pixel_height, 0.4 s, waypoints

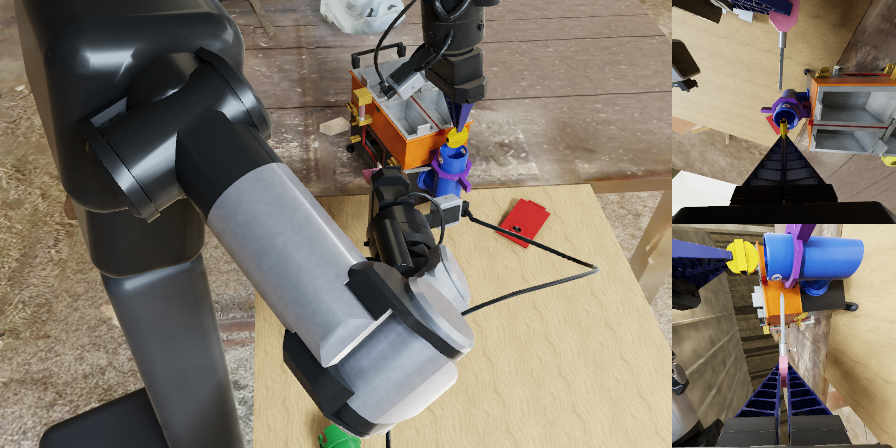R 64 710 778, -5 22 97, -1 98 -22, 10. L 195 658 840, 11 99 -8, -40 12 91, 3. Camera 895, 0 73 69, 100 0 0

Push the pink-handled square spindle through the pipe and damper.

R381178179510491496490 L457127237500500500497
